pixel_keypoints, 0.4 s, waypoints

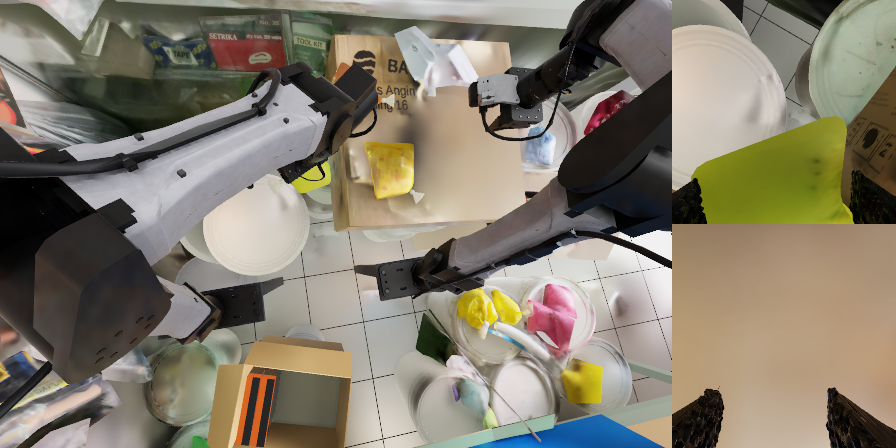R 344 -237 553, -13 6 99, -1 -100 6, 53. L -80 -137 505, -32 -11 94, 78 -60 20, 67. Camera 564, 7 -16 -98

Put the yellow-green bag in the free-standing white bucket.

R705291500655363500653319500 L402420627390391536376418561
